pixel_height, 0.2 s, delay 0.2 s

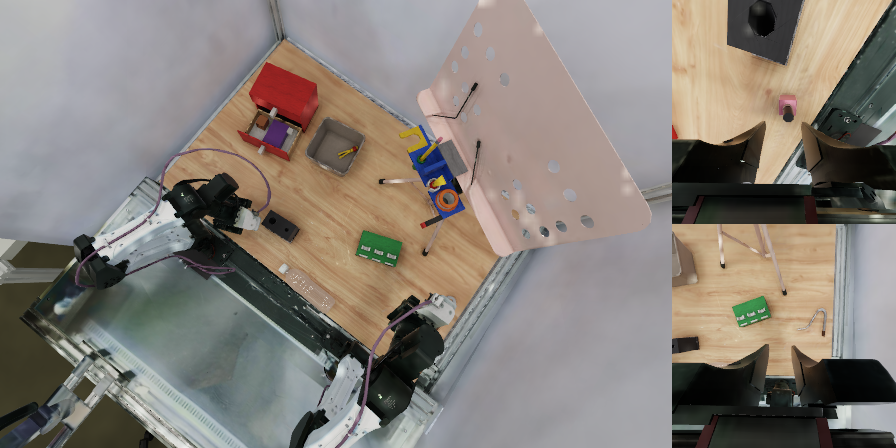R 196 801 -82, 43 67 60, 81 0 -59, 34. L -306 1011 179, 39 92 -10, -27 2 -96, 55. Camera 1087, 1 99 15, 100 -1 0

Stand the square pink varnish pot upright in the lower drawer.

R412307286500500500499 L237219074499500502501
